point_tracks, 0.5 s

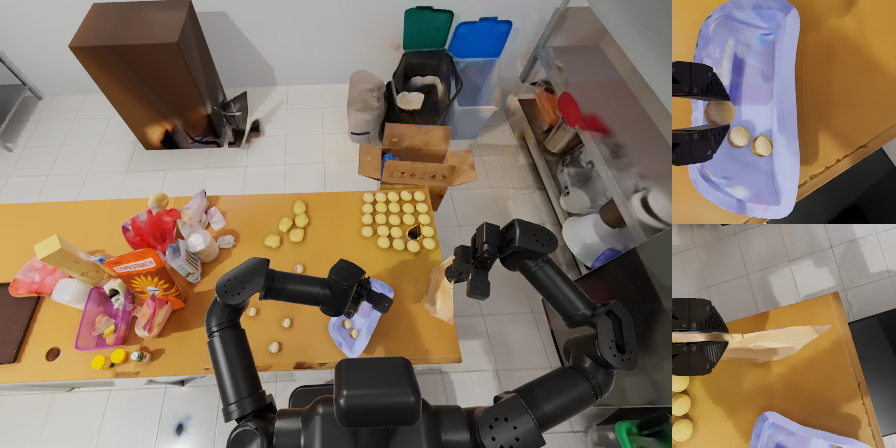R 370 169 1030, 2 49 87, -97 -20 13, 9. L 59 291 1127, 2 49 87, -53 74 -41, 27. Camera 1228, -2 -49 -87
0: (466.2, 263.3, 0.926)
1: (458.3, 278.8, 1.029)
2: (449.0, 276.8, 1.032)
10: (354.4, 298.6, 1.023)
11: (349.8, 314.6, 1.118)
12: (356.7, 303.0, 1.137)

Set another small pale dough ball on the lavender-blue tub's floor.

0: (466.2, 263.3, 0.925)
1: (456.9, 278.5, 1.029)
2: (450.4, 277.1, 1.032)
10: (353.2, 303.4, 1.068)
11: (349.4, 317.5, 1.165)
12: (355.1, 307.9, 1.181)
